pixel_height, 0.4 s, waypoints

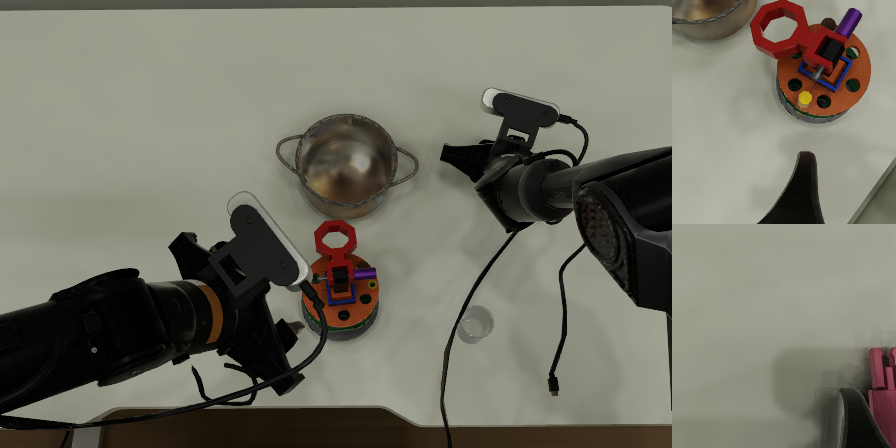R 221 871 434, 18 80 58, 96 0 -29, 32. L -61 669 183, 39 87 31, 61 0 -79, 58. Camera 885, 0 93 37, 100 0 0

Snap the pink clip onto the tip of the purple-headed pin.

R505158014501500500482 L269305216499498500501
